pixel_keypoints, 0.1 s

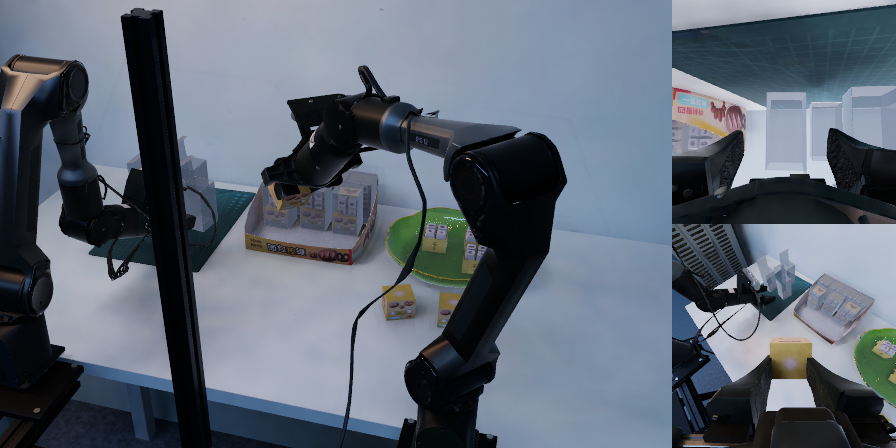R -59 -54 1161, -38 34 86, 87 -20 46, 39. L -294 -12 1454, 42 -5 91, -89 -23 40, 68. Camera 803, 0 -86 -52

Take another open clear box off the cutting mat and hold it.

R490392500444449502474440498 L300493507322481507363498506
